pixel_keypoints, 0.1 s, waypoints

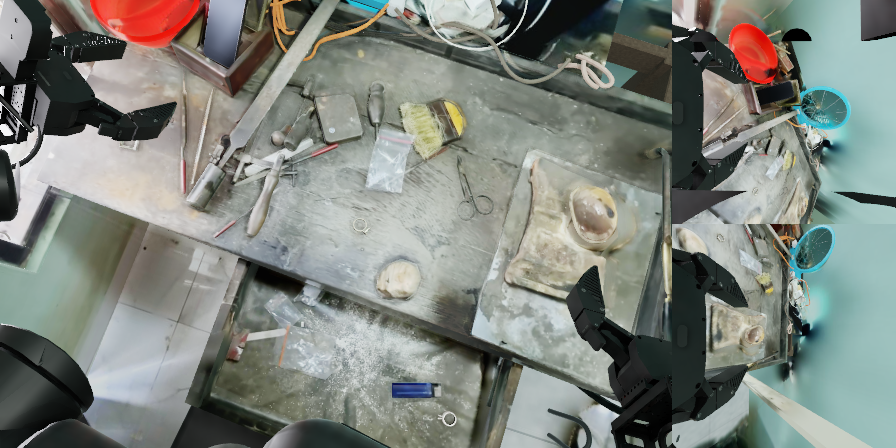R 358 63 648, 22 -63 75, 96 27 -5, 108. L -240 -197 730, 57 -33 75, 64 75 -16, 107. Camera 828, 0 -23 -97

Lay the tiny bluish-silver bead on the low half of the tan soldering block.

R813680526743539520845584520 L279300498376348513333250507
